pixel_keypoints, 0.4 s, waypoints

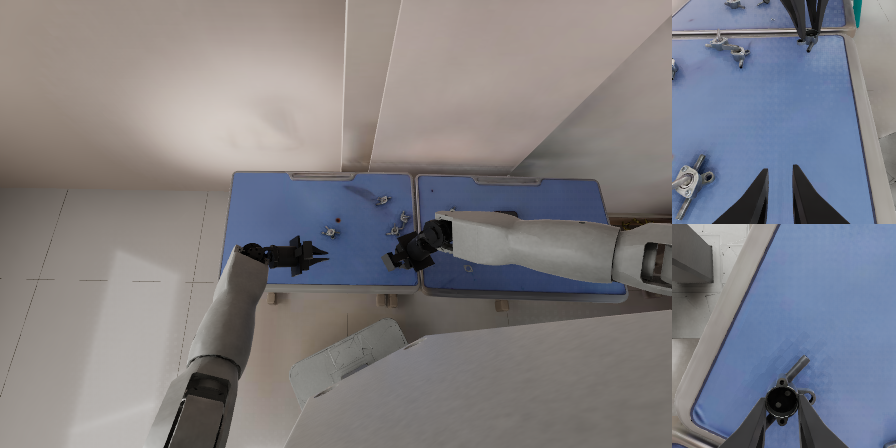R 186 112 957, -31 46 83, -43 -85 31, 20. L -33 92 941, 89 4 46, 9 96 -26, 15. Base. Head -26 70. Camera 975, 0 -34 -94

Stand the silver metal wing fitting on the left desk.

R573527508557563506551551501 L448549500489559499488537501 B499500500
